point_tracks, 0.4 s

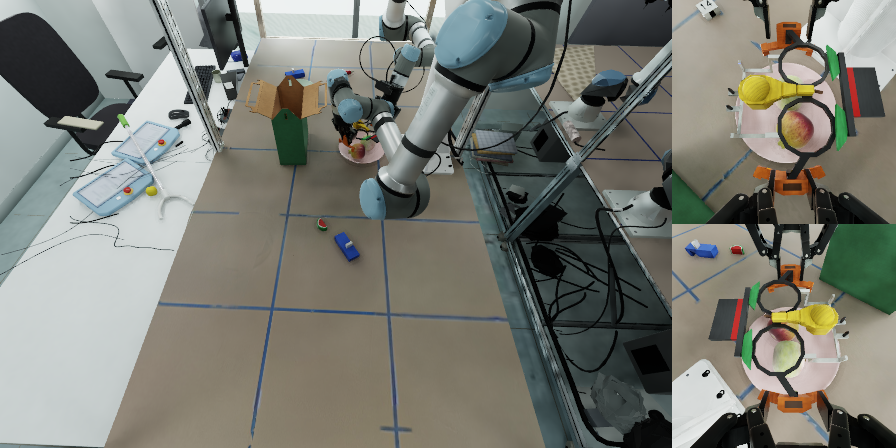R 208 -486 1390, -34 75 57, -66 -62 43, 62. L 48 -376 1301, 15 44 89, 66 63 -42, 39. Camera 996, 1 -56 -83
0: (391.1, 96.6, 1.323)
1: (386.0, 125.8, 1.373)
2: (373.6, 117.7, 1.408)
10: (343.3, 119.1, 1.194)
11: (351.2, 142.8, 1.289)
12: (342.4, 136.2, 1.313)

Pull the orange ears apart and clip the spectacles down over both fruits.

0: (391.0, 97.1, 1.324)
1: (382.5, 124.1, 1.383)
2: (376.4, 120.1, 1.400)
10: (343.3, 119.1, 1.195)
11: (348.3, 140.7, 1.297)
12: (345.2, 138.4, 1.305)
